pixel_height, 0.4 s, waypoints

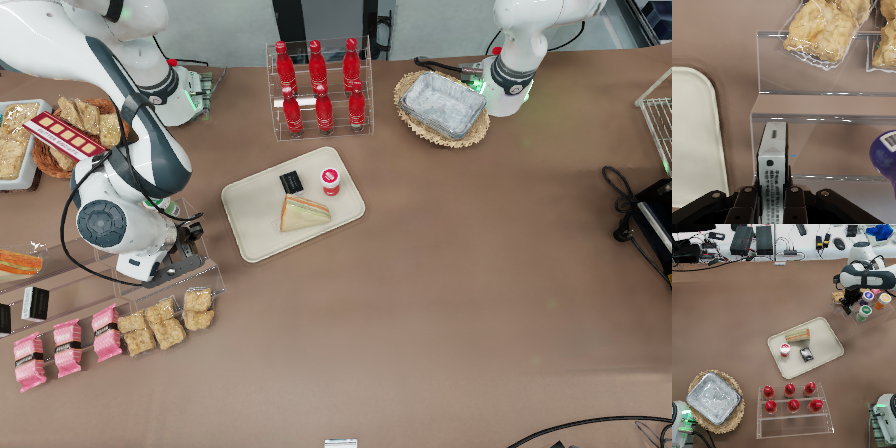R -403 810 291, -10 96 25, -90 2 -43, 17. Camera 949, -4 92 38, 100 4 0

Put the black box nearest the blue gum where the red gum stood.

R188246132498501501501
